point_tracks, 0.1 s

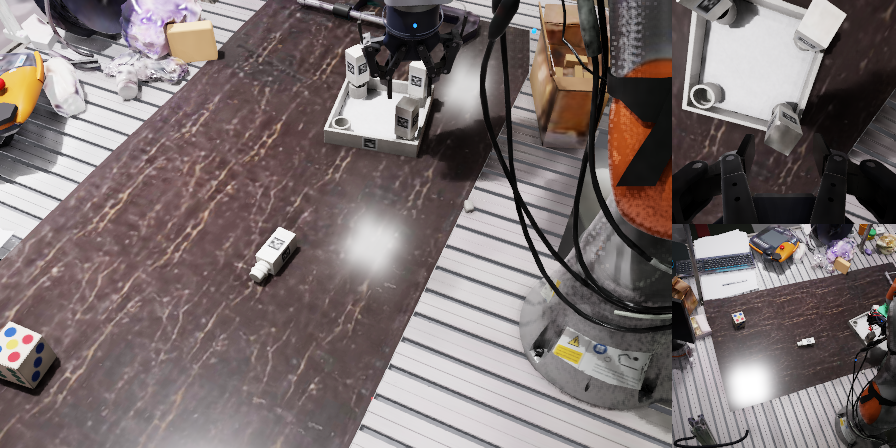R 116 -213 1017, 5 65 76, 100 -4 -2, 57. Camera 756, -3 -65 -76
0: (412.2, 23.4, 0.926)
1: (384.4, 91.5, 1.018)
2: (433.2, 89.2, 1.016)

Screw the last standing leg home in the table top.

0: (402.1, -2.0, 0.922)
1: (376.9, 74.3, 1.003)
2: (420.3, 60.5, 1.023)
